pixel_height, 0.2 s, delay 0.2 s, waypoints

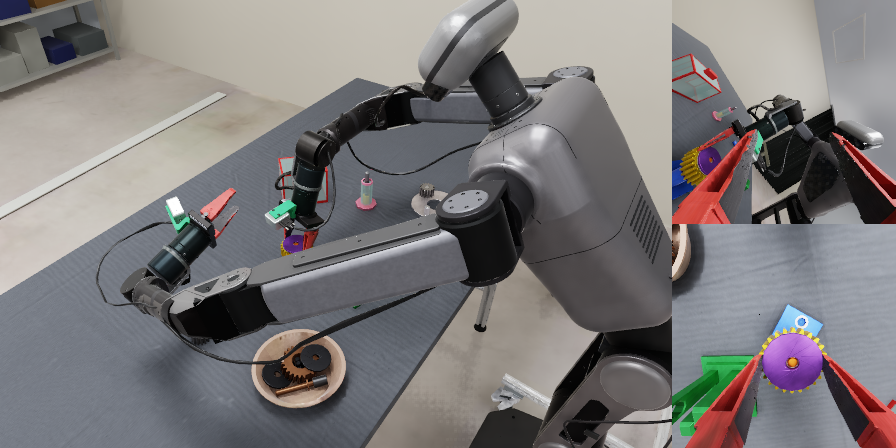R -89 802 939, -23 96 -17, -65 -2 76, 63. L -212 637 859, 59 -32 74, 12 -87 -47, 75. Camera 906, 0 63 78, 100 0 0

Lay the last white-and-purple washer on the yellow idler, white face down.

R298240103500501499460 L230204269501501500501
